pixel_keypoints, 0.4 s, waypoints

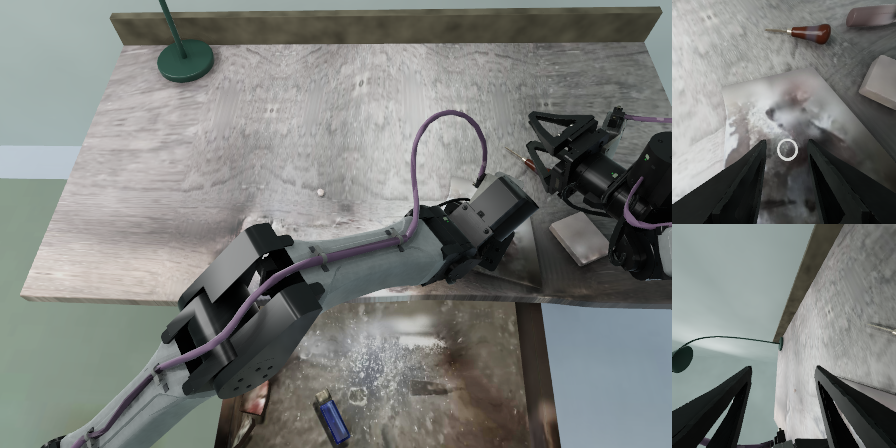R 294 -132 679, -53 -65 55, 31 46 83, 62. L 228 6 741, 41 -13 90, 83 46 -31, 41. Camera 672, -5 -50 -86

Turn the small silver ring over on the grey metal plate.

R767439500700341503697390498 L629525502655520504626498500
